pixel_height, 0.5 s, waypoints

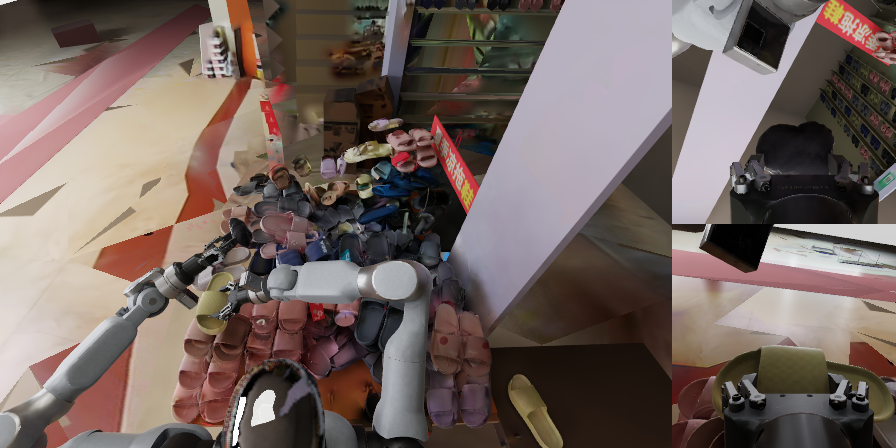R -371 892 510, -84 54 8, 0 -15 99, 77. L -245 617 571, 79 -37 49, -30 47 83, 72. Camera 1274, 2 71 70, 100 -3 0

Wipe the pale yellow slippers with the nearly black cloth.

R211314344511499484473 L236234656498501502474
